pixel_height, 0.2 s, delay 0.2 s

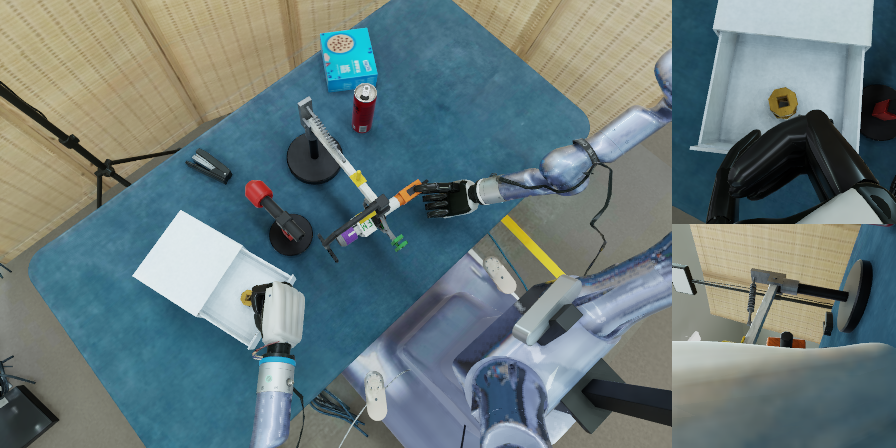R 183 811 334, -91 -17 37, -9 97 21, 30, tips -23 94 113, -43 116 139, -31 76 72, -48 78 65, -63 79 55. L -140 753 69, -42 89 17, 39 0 92, 44, tips 12 91 120, 31 125 141, 29 79 84, 44 75 72, 59 76 62. Camera 920, 0 96 30, 100 0 0

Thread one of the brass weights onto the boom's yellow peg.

R414190109500500500471t500500501i500499500l500500500 L262302163500500500508i500500500m500500500
